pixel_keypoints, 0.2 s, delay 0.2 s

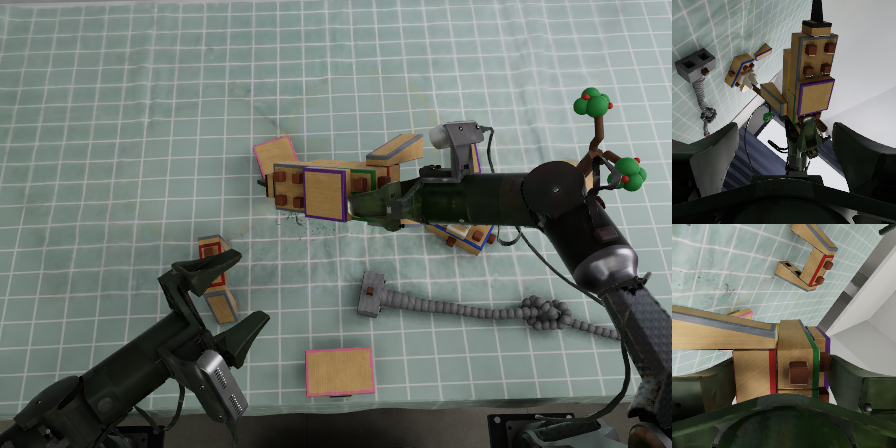R 49 -33 699, -80 -4 59, -59 19 -78, 74. L -107 79 662, 71 -52 48, -27 -83 -49, 87. Camera 856, 0 -38 -93

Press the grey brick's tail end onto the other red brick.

R634523441546505417525533463 L333684518402536519433646518
